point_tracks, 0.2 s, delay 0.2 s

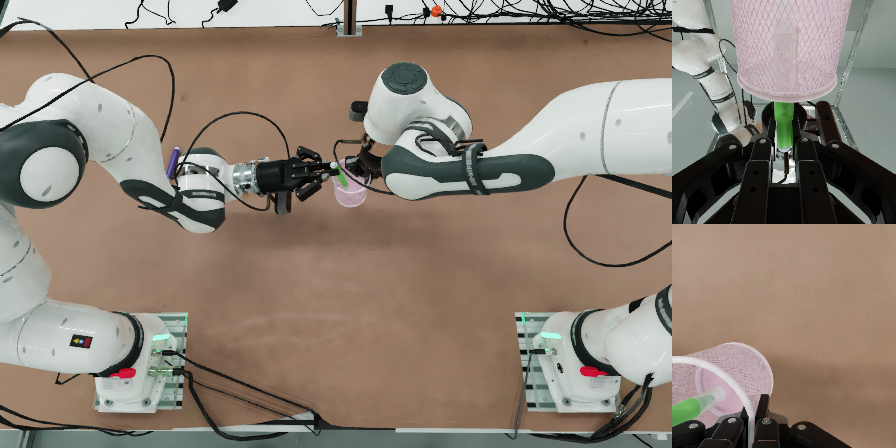R 76 -107 949, -9 32 94, 100 4 8, 6. L -5 -123 893, 96 -10 -24, -1 -93 36, 16. Camera 1044, -1 -33 -95
0: (378.0, 154.1, 0.836)
1: (362.8, 178.6, 0.948)
2: (373.8, 179.1, 0.951)
10: (283.4, 175.8, 0.923)
11: (333.7, 161.7, 0.900)
12: (333.7, 176.0, 0.887)

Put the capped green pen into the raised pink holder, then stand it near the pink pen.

0: (378.0, 154.1, 0.836)
1: (364.1, 178.6, 0.949)
2: (372.6, 179.0, 0.950)
10: (287.4, 178.1, 0.941)
11: (336.7, 168.5, 0.913)
12: (336.6, 176.6, 0.906)
